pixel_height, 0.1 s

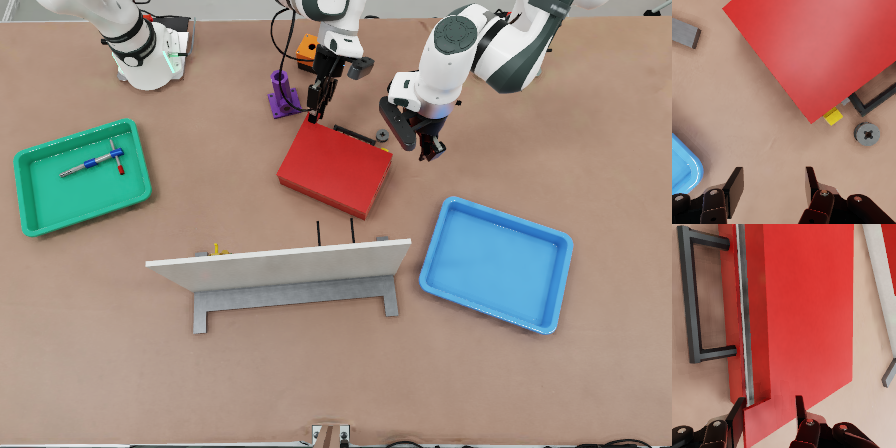R -66 945 629, -27 77 -58, -33 -64 -69, 45. L 181 896 508, -1 100 -1, -45 0 89, 56. Camera 1043, -1 94 33, 100 1 0

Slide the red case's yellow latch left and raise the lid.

R305111156507499498492 L424148162501526499499
